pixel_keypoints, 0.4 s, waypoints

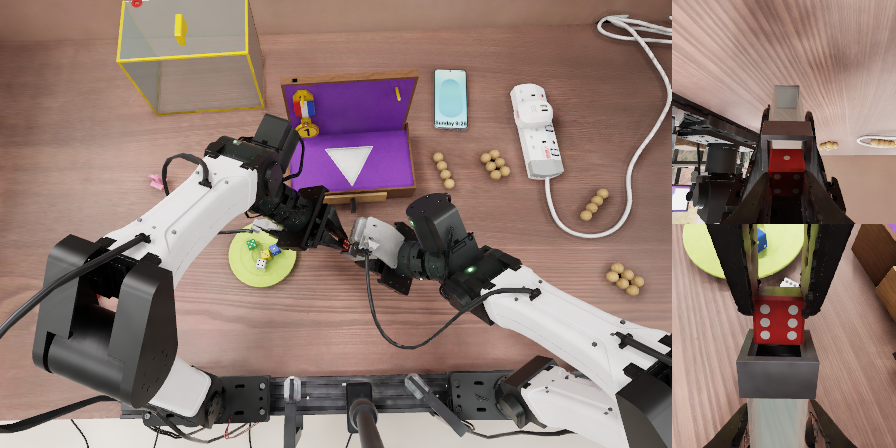R 49 57 725, -66 0 75, 33 -90 29, 22. L 6 28 688, 68 45 58, 32 -89 31, 15. Camera 785, -1 -30 -95

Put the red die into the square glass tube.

R584555500526562502531536498 L450477505508515504502540507
